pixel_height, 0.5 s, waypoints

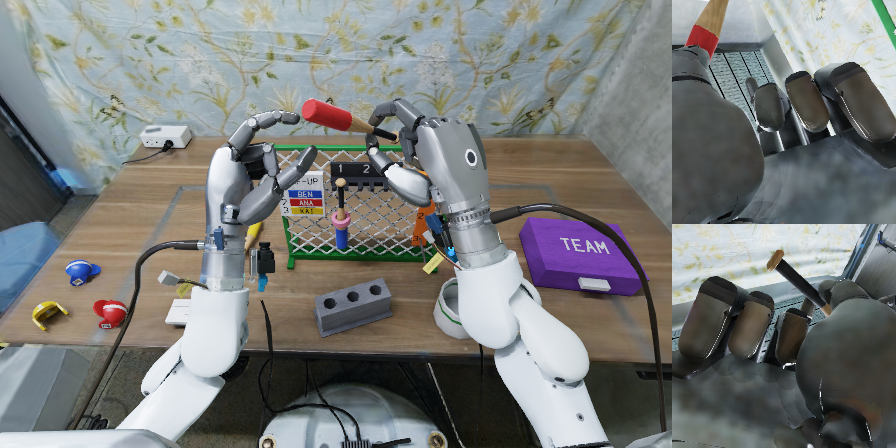R 40 243 404, -67 10 73, -34 84 -43, 6, tips -46 -152 231, -47 -167 231, -22 -139 139, -2 -145 134, 13 -153 126. L -48 231 366, 90 -31 31, -40 -30 87, 41, tips -55 145 219, -56 199 220, -21 151 135, -3 156 125, 14 163 110. Camera 630, -2 73 69, 100 2 0

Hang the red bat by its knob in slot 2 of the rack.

R384155350525493427494t500500500 L271187295445471526502t500500500i500500500r500500500
